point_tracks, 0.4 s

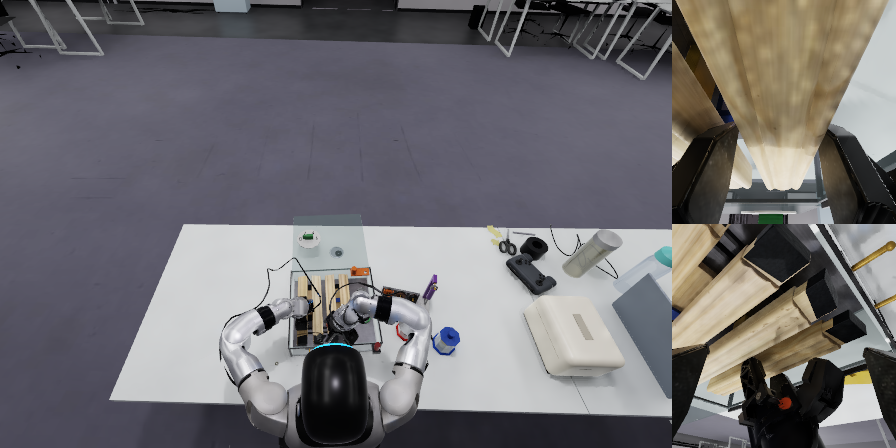R -22 313 908, -29 45 85, -61 60 -52, 79. L -113 280 1032, -3 22 97, -100 4 -4, 40. Camera 1027, 2 -65 -76
0: (340.8, 320.5, 0.806)
1: (338.8, 315.0, 0.934)
2: (318.4, 340.4, 0.882)
10: (300.1, 306.9, 0.915)
11: (294.5, 305.8, 1.030)
12: (312.0, 304.9, 1.033)

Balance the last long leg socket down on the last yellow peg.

0: (340.8, 320.5, 0.806)
1: (338.9, 314.9, 0.934)
2: (318.3, 340.6, 0.882)
10: (299.2, 306.8, 0.901)
11: (293.3, 305.6, 1.016)
12: (311.0, 304.8, 1.019)
